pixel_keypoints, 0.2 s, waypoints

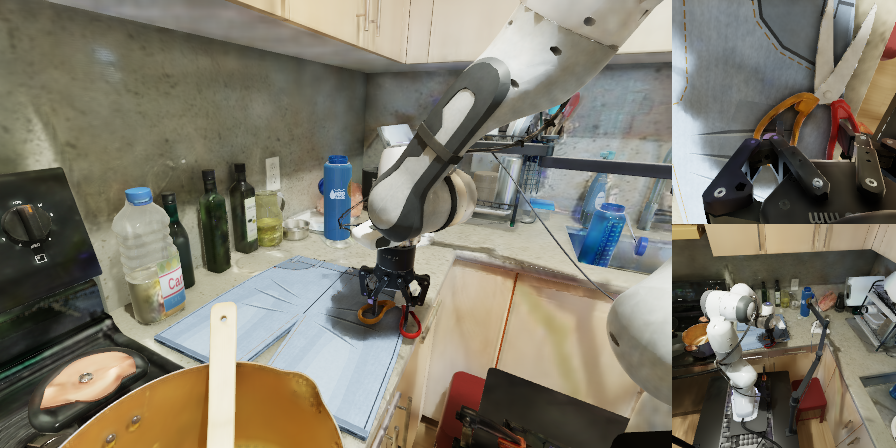R 114 187 681, -2 94 34, 96 11 -26, 61. Camera 432, 1 -94 -34

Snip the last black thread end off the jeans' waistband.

R558553508532624508574635507
